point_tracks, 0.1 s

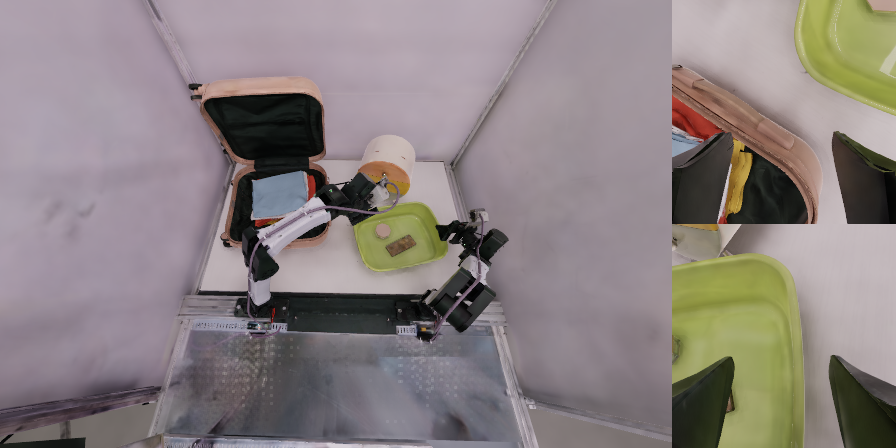R 434 6 954, -25 -70 67, 96 -6 28, 64. L 67 -62 873, 36 -11 92, 46 89 -7, 66. Camera 969, 0 -49 -87
0: (464.7, 248.9, 0.873)
1: (437.4, 226.3, 0.942)
2: (455.0, 224.9, 0.966)
10: (343.6, 208.6, 0.762)
11: (360.3, 217.3, 0.870)
12: (349.2, 196.2, 0.876)

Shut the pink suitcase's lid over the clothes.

10: (330.6, 201.1, 0.735)
11: (347.5, 208.1, 0.848)
12: (336.8, 186.0, 0.844)
